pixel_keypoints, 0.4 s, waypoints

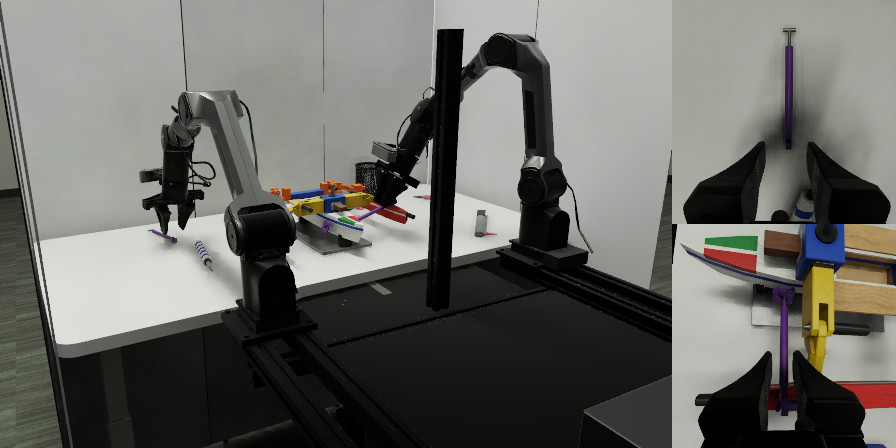R 108 -58 1395, -47 87 12, -52 -39 76, 16. L -383 4 1382, -17 87 46, 74 -19 65, 35. Camera 453, -1 -96 -29

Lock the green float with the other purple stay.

R570397500549467502542461498 L341452510350515512326523509
